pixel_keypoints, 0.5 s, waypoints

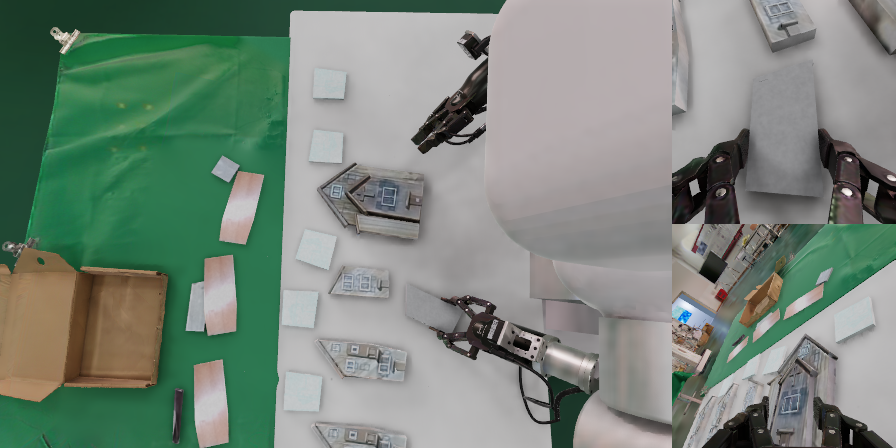R 185 -173 924, -69 65 30, -10 -50 86, 47. L 234 203 954, -59 -13 80, 42 -89 17, 62. Camera 990, 0 -18 -98

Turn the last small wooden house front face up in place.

R629319500589389497581371503 L643656461602605463591650472
